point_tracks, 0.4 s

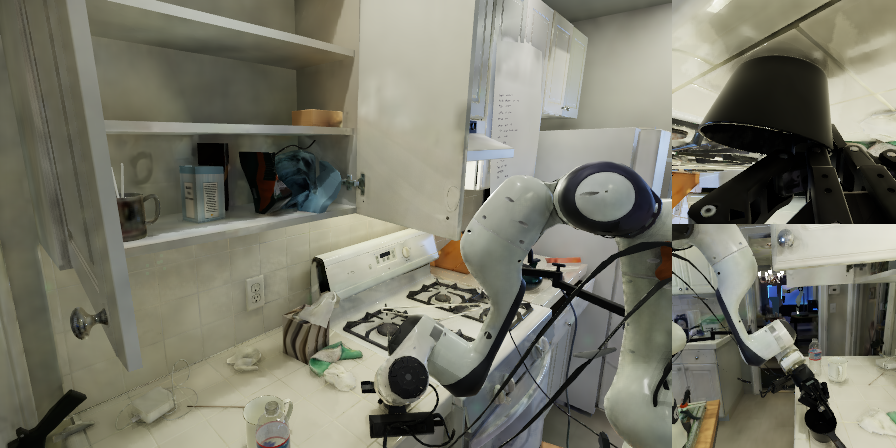R 124 422 934, 0 45 89, -100 5 -3, 8. Camera 667, 0 -98 -22
0: (390.3, 384.8, 0.827)
1: (389.4, 387.1, 0.935)
2: (378.5, 387.9, 0.934)

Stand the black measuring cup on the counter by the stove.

0: (382.5, 384.7, 0.829)
1: (379.0, 386.5, 0.938)
2: (371.3, 386.8, 0.936)
